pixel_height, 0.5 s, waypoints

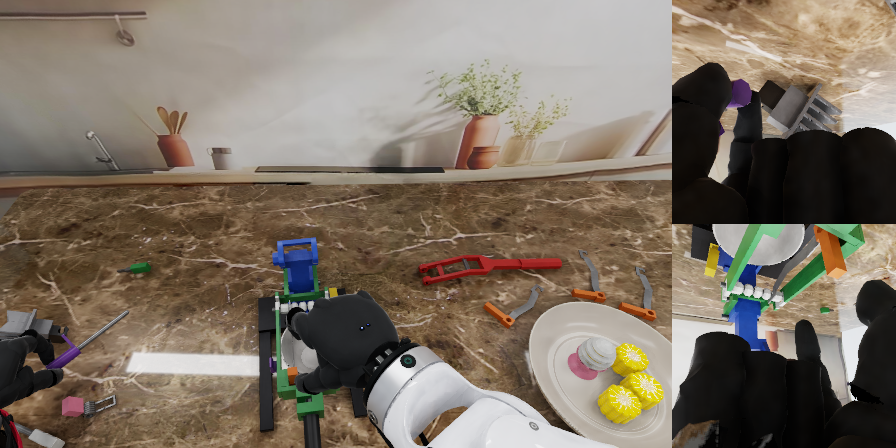R -34 451 205, -71 70 -3, 12 8 -99, 41, tips -4 -122 203, 10 -171 195, -25 -133 94, -8 -135 88, 8 -125 80. L -424 575 248, 41 73 54, -78 -2 62, 13, tips -1 138 196, 5 154 185, -23 131 94, -13 128 84, 4 124 76. Camera 625, 0 73 69, 100 0 0

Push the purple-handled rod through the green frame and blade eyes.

R307357174500500500502t501500500i500500500l500500500 L102372109536551518487t500500500
